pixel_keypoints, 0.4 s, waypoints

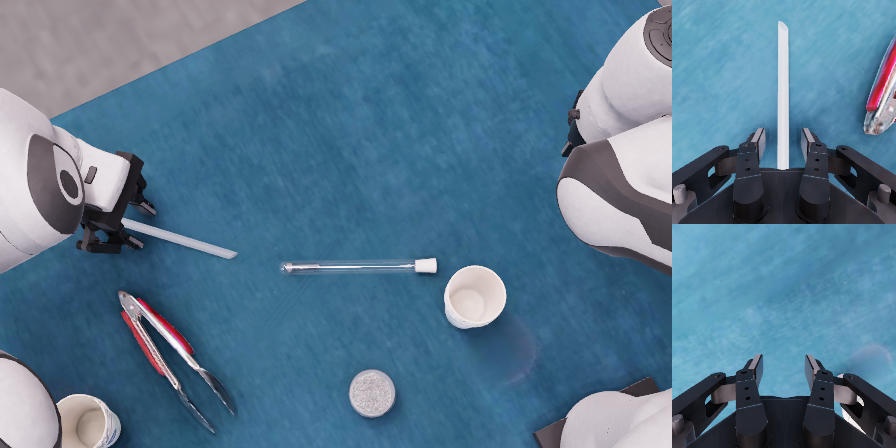R 288 -65 1006, 0 27 96, 1 96 -27, 44. L -270 0 1136, 33 36 88, -30 92 -26, 38. Camera 1112, 0 -28 -96

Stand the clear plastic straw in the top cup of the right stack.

R769359503735382502740451503 L251449500294533500311469501
